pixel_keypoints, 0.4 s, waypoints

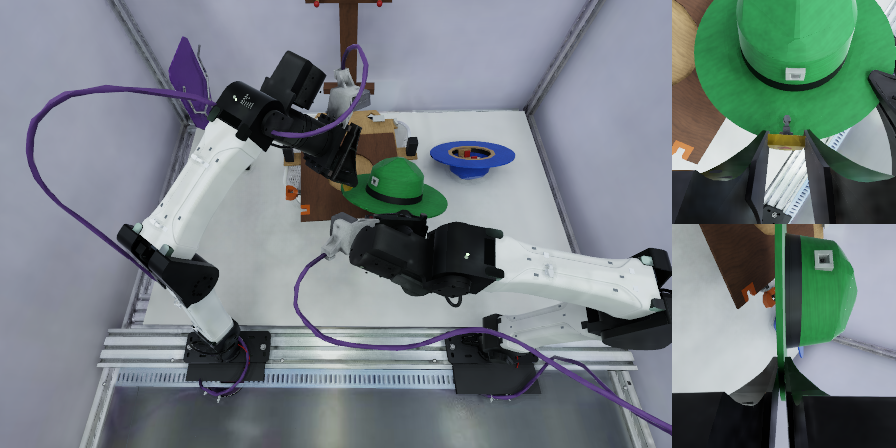R 123 -16 632, -15 -49 86, 11 -87 -48, 4. L 24 -93 645, 72 18 68, 55 46 -70, 28. Camera 842, -4 -47 -88

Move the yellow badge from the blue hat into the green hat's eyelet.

R589541500564494498566481502 L481399517530429533524423502
